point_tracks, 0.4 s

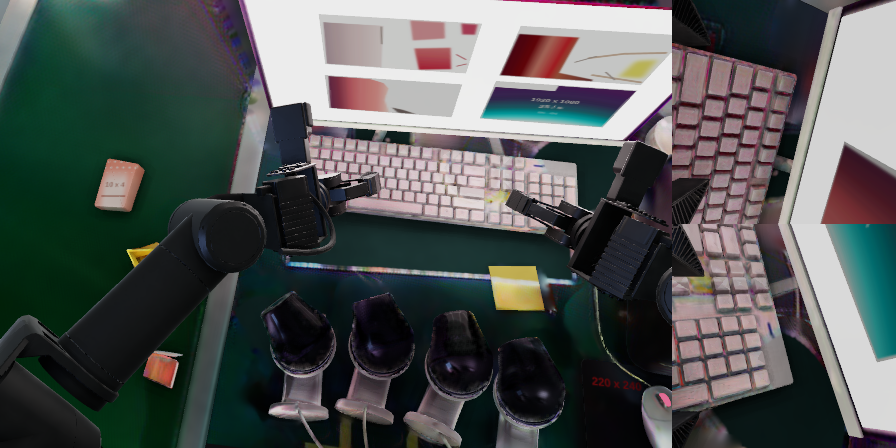R 321 -22 893, -7 -25 97, 92 35 16, 108. L 0 -64 908, 23 -21 95, 96 -11 -25, 108. Camera 839, 0 -37 -93
0: (582.7, 229.5, 0.777)
1: (508.5, 194.4, 0.883)
2: (580.7, 224.0, 0.903)
10: (316.4, 195.5, 0.794)
11: (376.3, 177.4, 0.891)
12: (297.5, 188.1, 0.924)

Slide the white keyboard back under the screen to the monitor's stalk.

0: (575.8, 201.6, 0.789)
1: (501.4, 168.2, 0.891)
2: (572.9, 193.6, 0.916)
10: (322.2, 170.2, 0.803)
11: (384.3, 153.3, 0.895)
12: (306.2, 160.5, 0.933)
